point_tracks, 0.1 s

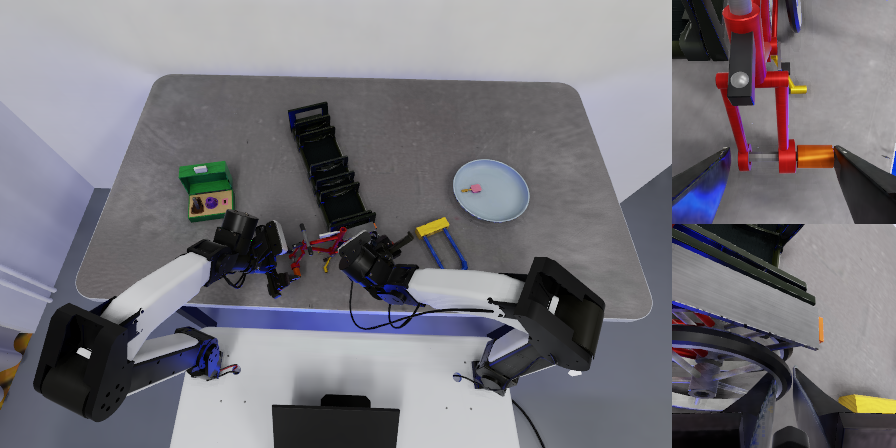R 98 39 857, 5 -44 89, 78 -54 -31, 8. L -102 93 844, 61 17 77, 31 85 -43, 63. Camera 852, -1 -46 -89
0: (380.8, 268.9, 0.749)
1: (372.8, 243.7, 0.861)
2: (382.7, 237.3, 0.852)
10: (250.4, 259.4, 0.751)
11: (296.5, 280.9, 0.826)
12: (287.0, 248.5, 0.862)

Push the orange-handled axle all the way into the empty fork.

0: (380.8, 268.9, 0.749)
1: (374.3, 242.7, 0.860)
2: (381.3, 238.2, 0.854)
10: (248.9, 260.0, 0.748)
11: (295.2, 282.0, 0.822)
12: (286.1, 249.8, 0.858)
